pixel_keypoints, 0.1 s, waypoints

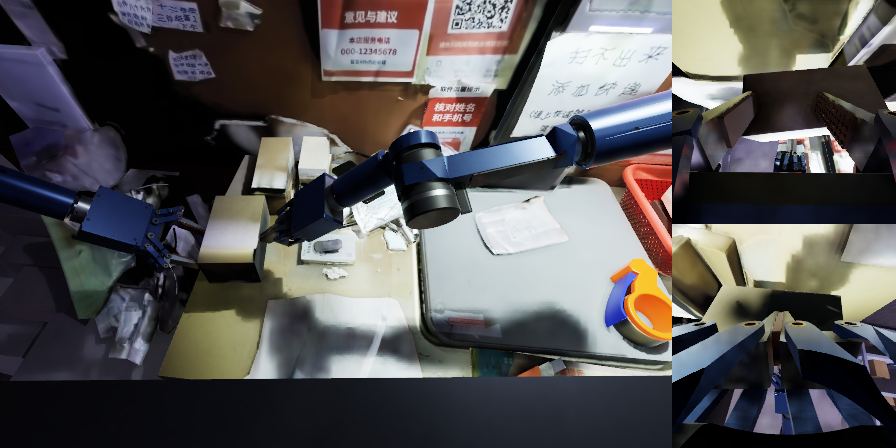R -127 24 606, -69 35 63, 0 88 -48, 0. L -256 45 603, 71 36 61, -2 -86 52, 60. Base. Head 0 53. Camera 648, 0 -60 -80

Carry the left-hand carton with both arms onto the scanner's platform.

R480485498440514497439528497 L303503499375511495367565500 B500500500 E500499
